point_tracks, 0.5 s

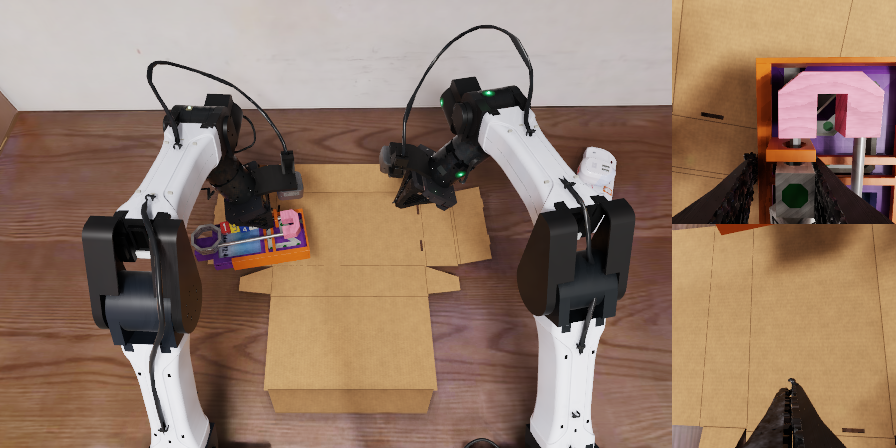R 116 -40 812, -57 48 67, -3 -82 57, 0. L -125 -14 829, 33 47 82, 18 82 -54, 30. Camera 818, -1 -50 -87
0: (452.2, 162.4, 0.732)
1: (402.6, 206.0, 0.806)
2: (401.4, 196.9, 0.818)
10: (231.8, 179.7, 0.730)
11: (267.4, 227.9, 0.815)
12: (264.6, 205.3, 0.842)

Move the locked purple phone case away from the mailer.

0: (477.5, 179.6, 0.721)
1: (423.2, 217.0, 0.801)
2: (423.2, 207.6, 0.812)
10: (185.9, 177.4, 0.696)
11: (230.6, 212.3, 0.796)
12: (227.7, 203.2, 0.806)
